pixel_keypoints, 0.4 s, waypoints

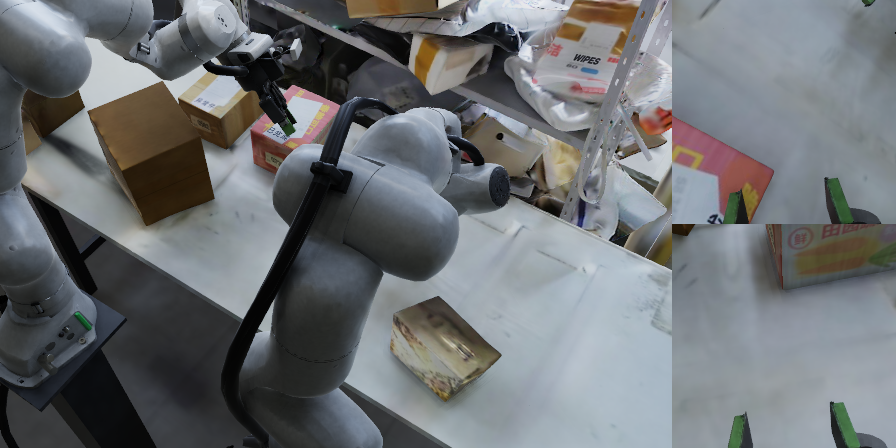R 82 -55 1447, -56 2 83, 62 -65 44, 51. L -100 -214 1516, 53 74 41, 3 47 -88, 51. Camera 1260, 0 -61 -79

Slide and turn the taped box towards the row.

R599489466546507464565480467 L436309479472383476465371482
